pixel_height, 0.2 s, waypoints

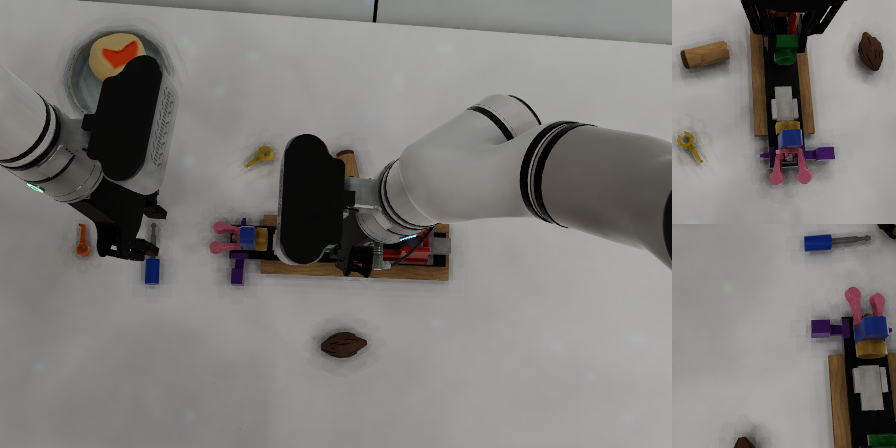R 6 856 166, -27 96 1, 4 0 100, 21. L -179 818 168, 21 97 -12, -15 -9 -98, 30. Camera 910, 0 98 21, 100 0 0

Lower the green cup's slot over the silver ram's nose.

R341238050500501499490 L150228092500500500501
